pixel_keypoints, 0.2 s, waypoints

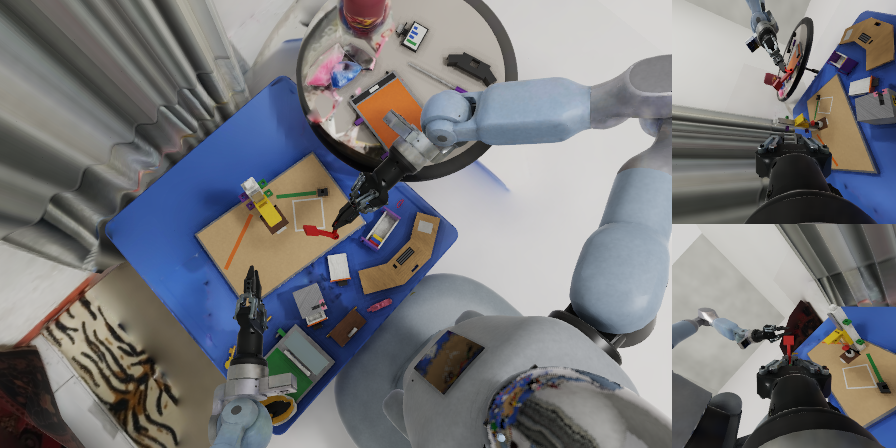R 1 1 1061, -70 69 20, -31 -54 78, 8. L -165 98 1068, -2 -88 47, 21 46 87, 24. Camera 1304, 0 -15 -99

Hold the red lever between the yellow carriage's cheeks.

R526471507481531496478524492 L434667520434580504429573495
